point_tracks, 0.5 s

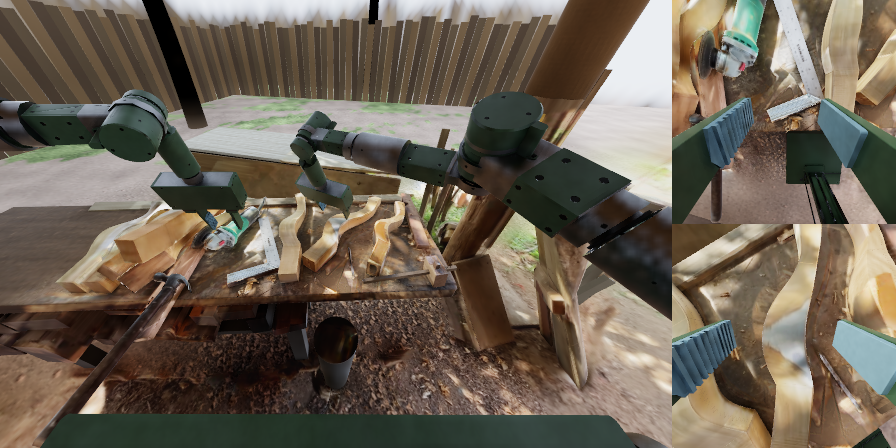R -4 -46 710, 24 40 88, 86 33 -39, 86. L -278 -2 544, 0 58 81, 100 0 0, 61. Base. Head 0 40. Camera 544, 0 -77 -64
0: (324.1, 190.6, 0.604)
1: (321.3, 205.5, 0.730)
2: (348.8, 215.2, 0.689)
10: (202.1, 189.7, 0.446)
11: (242.1, 223.3, 0.544)
12: (210.4, 223.3, 0.544)
base: (0.000, 0.000, 0.000)
head: (0.000, 0.699)

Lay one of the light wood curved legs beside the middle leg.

0: (324.9, 193.5, 0.612)
1: (322.1, 208.1, 0.738)
2: (349.3, 217.7, 0.697)
10: (202.1, 189.6, 0.446)
11: (242.2, 223.2, 0.544)
12: (210.3, 223.3, 0.544)
head: (0.000, 0.697)
